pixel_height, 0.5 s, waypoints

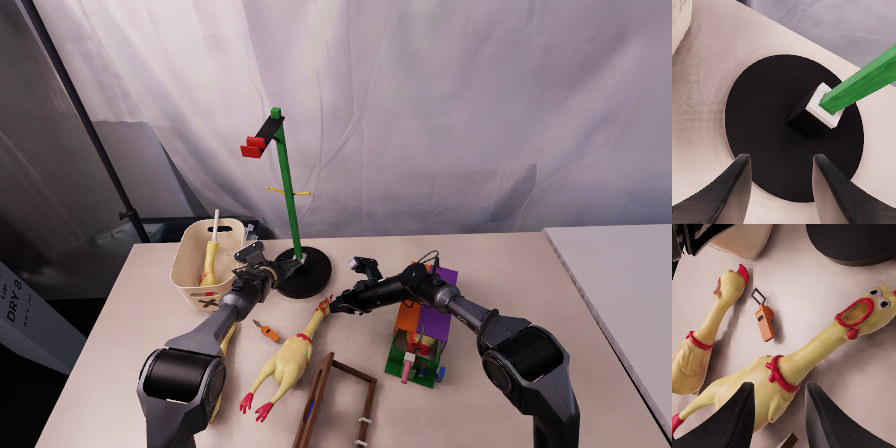R -6 746 453, -76 64 12, 62 66 43, 28. L -169 758 567, 7 72 69, 89 -36 29, 37. Camera 894, -1 71 70, 100 2 0

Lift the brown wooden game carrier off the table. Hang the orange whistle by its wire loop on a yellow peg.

R351345124551448470501 L269311082438455495499
